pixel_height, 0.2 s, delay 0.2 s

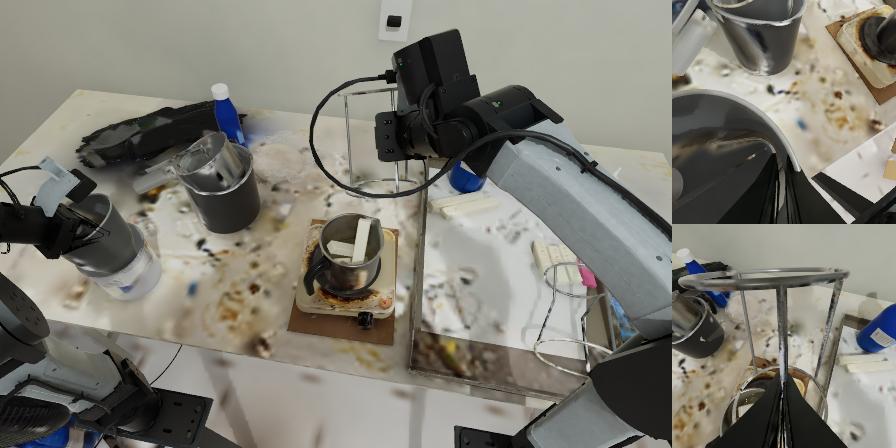R 92 388 463, -18 65 74, 98 4 20, 4. L -411 524 372, 44 79 43, 80 -12 -59, 9. Camera 741, 0 80 60, 100 0 0

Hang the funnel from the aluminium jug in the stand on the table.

R357122396527498510496 L070195302507500507491
